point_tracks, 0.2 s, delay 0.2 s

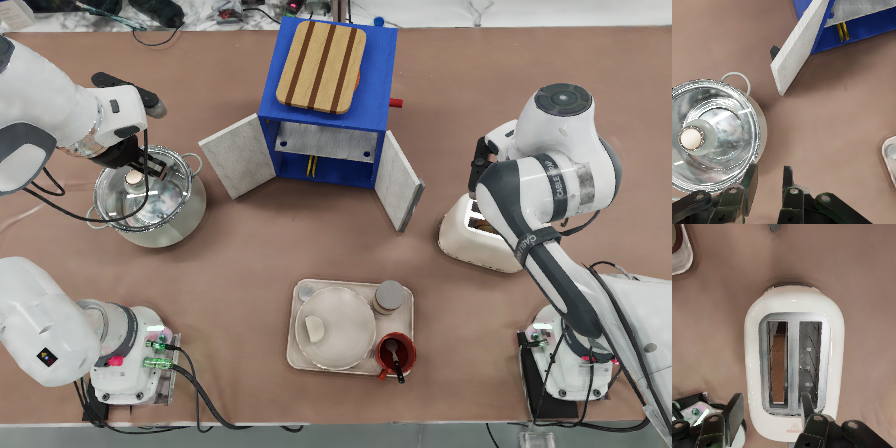R 365 -29 847, 18 39 90, 27 -90 34, 48. L -339 -98 747, 7 19 98, 91 38 -15, 22. Camera 1036, 0 -35 -94
0: (521.5, 183.1, 0.739)
1: (506.0, 225.0, 0.836)
2: (510.1, 196.3, 0.859)
10: (115.1, 147.2, 0.629)
11: (164.0, 175.8, 0.743)
12: (145.2, 167.7, 0.750)

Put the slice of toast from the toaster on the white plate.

0: (519.7, 186.6, 0.750)
1: (503.4, 227.1, 0.848)
2: (508.2, 199.3, 0.870)
10: (115.2, 147.2, 0.629)
11: (163.9, 175.8, 0.744)
12: (145.3, 167.8, 0.750)
